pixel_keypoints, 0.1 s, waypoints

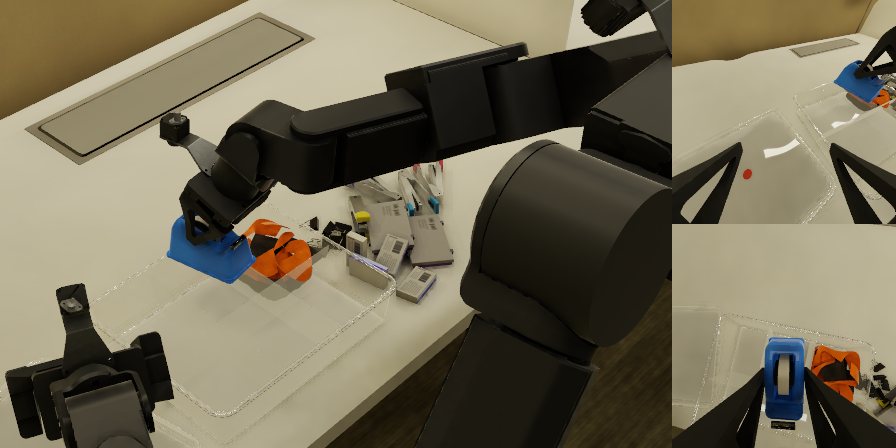R -152 3 1282, -43 57 70, 50 -49 71, 43. L -251 143 1095, -33 -15 93, 93 -23 29, 99. Camera 949, -1 -77 -63

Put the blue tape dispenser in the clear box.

R408423504357530507382498500 L265768500308688500190737500
